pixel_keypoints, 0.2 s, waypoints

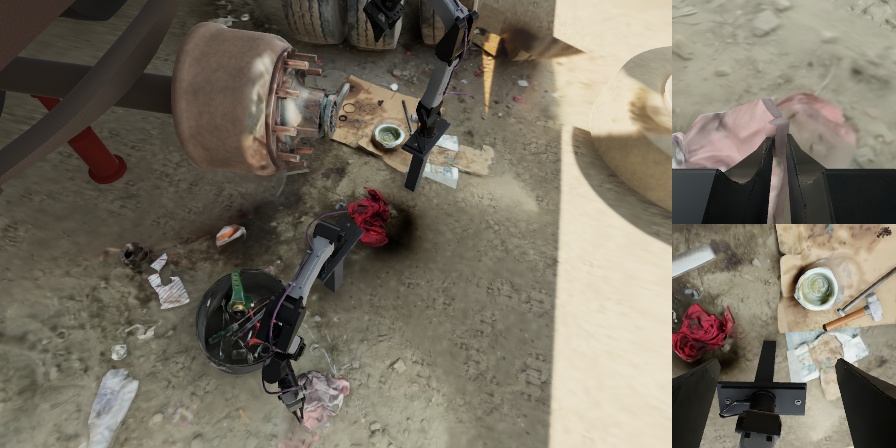R 165 -679 1272, -37 22 90, 58 -71 41, 87. L -112 610 1135, 39 90 -21, -89 31 -32, 10. Camera 1387, 0 -51 -86

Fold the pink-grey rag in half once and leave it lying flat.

R565174500538224500554202500 L451731502462790503468785501
